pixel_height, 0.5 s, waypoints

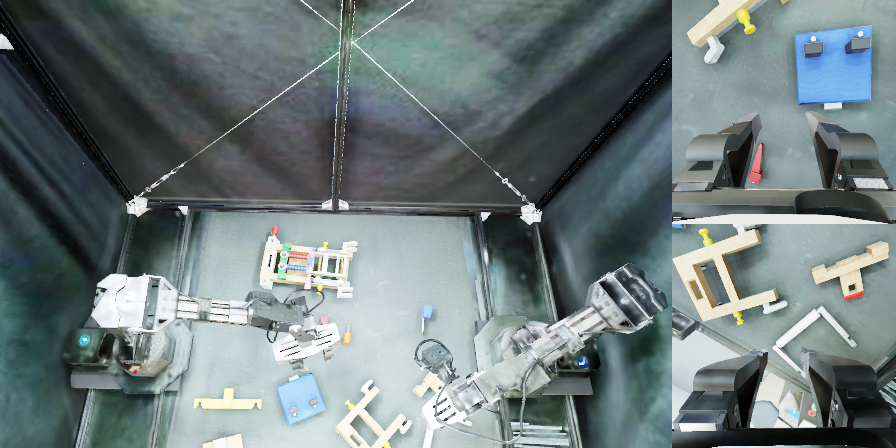R 251 1053 64, -17 98 -11, 87 20 45, 29. L -15 1139 179, 19 96 -22, -95 11 -30, 43. Camera 1236, 3 90 44, 100 -3 0

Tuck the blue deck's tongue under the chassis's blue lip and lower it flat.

R439413183500500500501 L312395086495489512501
